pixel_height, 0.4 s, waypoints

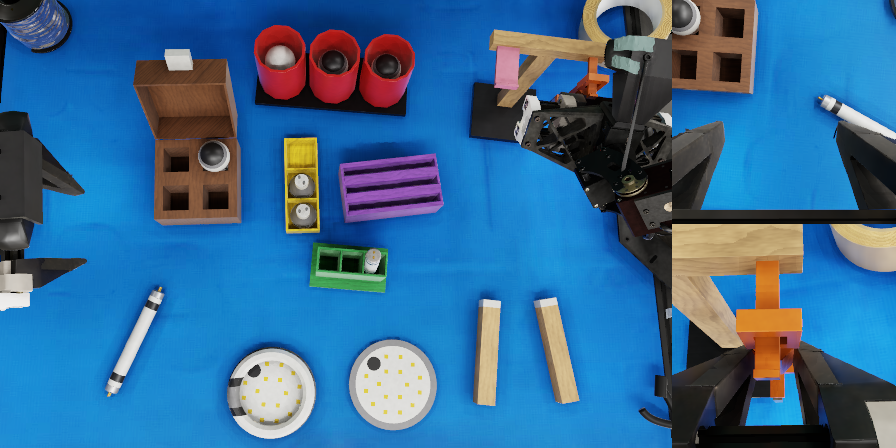R 295 635 259, 6 68 73, 99 2 -11, 17. L -217 542 93, 50 86 5, 10 0 -99, 59. Camera 757, 4 98 17, 100 -4 0

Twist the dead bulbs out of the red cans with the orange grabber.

R574103123500500499483 L073225215500500500501
